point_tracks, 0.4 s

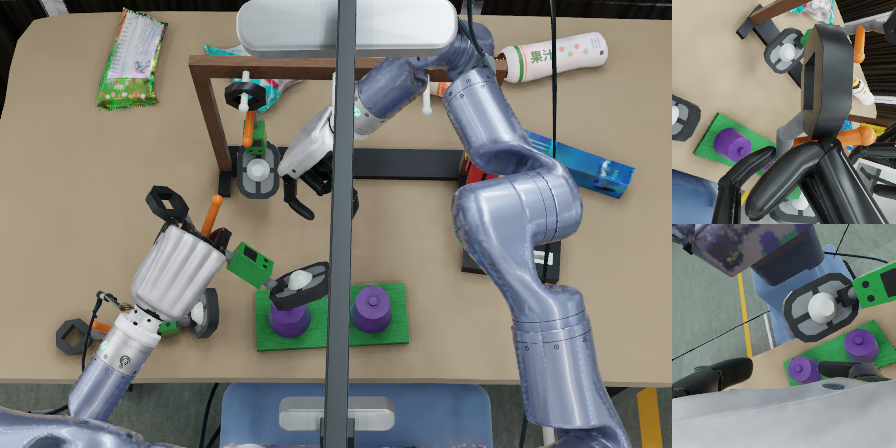R -8 -13 1079, 18 91 37, -85 -4 52, 52, tips -13 86 138, -25 124 153, -27 73 96, -43 81 86, -57 79 69. L -163 25 1087, 43 -20 88, 58 -69 -44, 12, tips 17 89 116, 43 99 139, 37 72 86, 53 78 76, 67 77 62. Camera 1278, 0 -38 -93
0: (312.0, 125.5, 1.034)
1: (353.8, 215.2, 1.060)
2: (306.6, 213.2, 1.097)
3: (-0.013, 0.086, 0.138)
4: (-0.025, 0.124, 0.153)
5: (-0.027, 0.073, 0.096)
6: (-0.043, 0.081, 0.086)
7: (-0.057, 0.079, 0.069)
10: (153.2, 265.4, 0.982)
11: (217.3, 234.9, 1.080)
12: (204.7, 251.7, 1.094)
13: (0.017, 0.089, 0.116)
14: (0.043, 0.099, 0.139)
15: (0.037, 0.072, 0.086)
16: (0.053, 0.078, 0.076)
17: (0.067, 0.077, 0.062)

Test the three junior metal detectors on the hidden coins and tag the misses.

0: (312.0, 125.5, 1.033)
1: (355.7, 215.3, 1.059)
2: (304.7, 213.1, 1.098)
3: (-0.013, 0.087, 0.137)
4: (-0.025, 0.123, 0.153)
10: (183.4, 279.2, 0.956)
11: (245.0, 237.0, 1.050)
12: (235.9, 245.1, 1.061)
